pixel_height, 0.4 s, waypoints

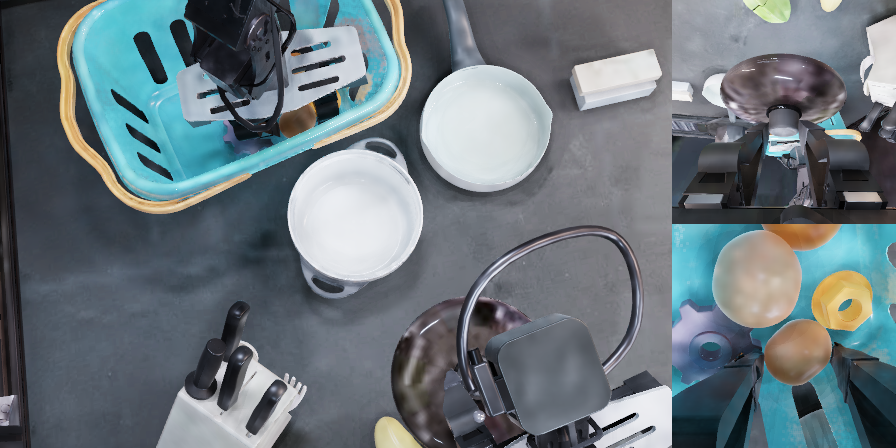R -37 744 277, 16 99 6, 97 -17 19, 33. L 93 576 39, -28 72 63, -91 0 -41, 26. Camera 771, 0 97 24, 100 0 0

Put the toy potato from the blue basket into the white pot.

R286104072501500500467 L479373195500500500474
